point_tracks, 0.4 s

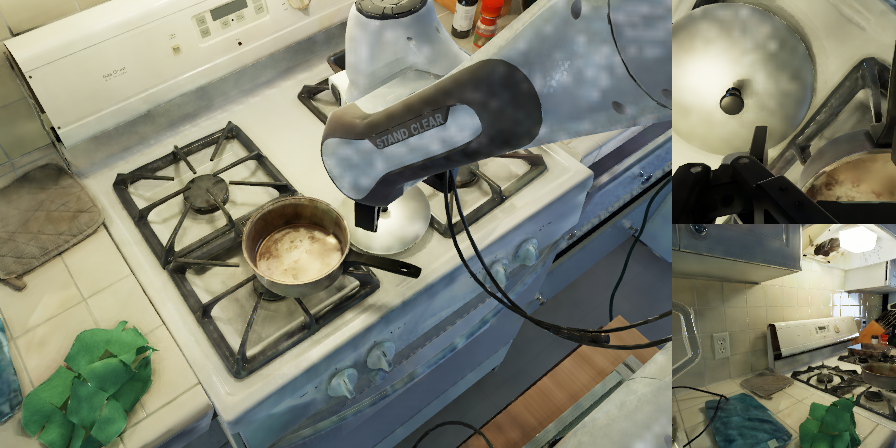R 60 -25 821, 3 54 84, -31 80 -51, 74. Camera 784, -1 -58 -81
0: (380.5, 152.8, 0.721)
1: (386.2, 181.7, 0.845)
2: (368.3, 233.4, 0.797)

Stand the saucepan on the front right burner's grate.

0: (379.8, 177.4, 0.689)
1: (385.1, 206.8, 0.813)
2: (364.8, 260.8, 0.762)
